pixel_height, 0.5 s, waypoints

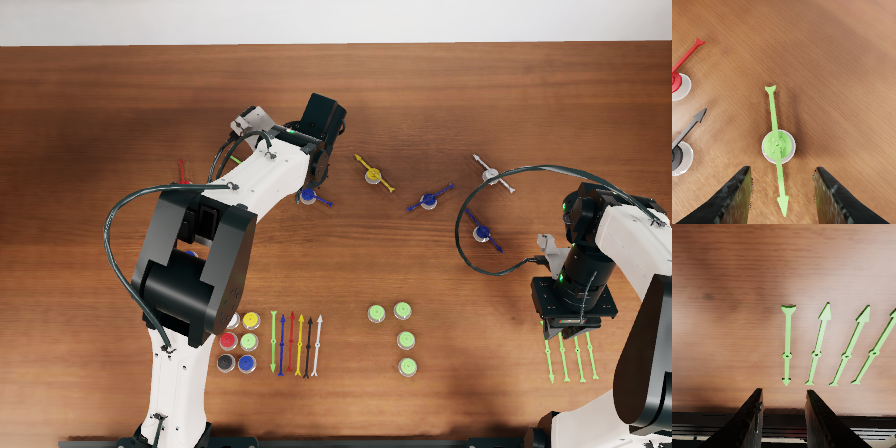R 321 842 176, 0 93 -36, 100 1 1, 23. L -139 842 458, -51 74 43, 70 6 71, 35. Camera 897, -1 92 38, 100 1 0

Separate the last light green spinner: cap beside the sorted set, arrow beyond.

R560322067504502499501 L248159050507483501499
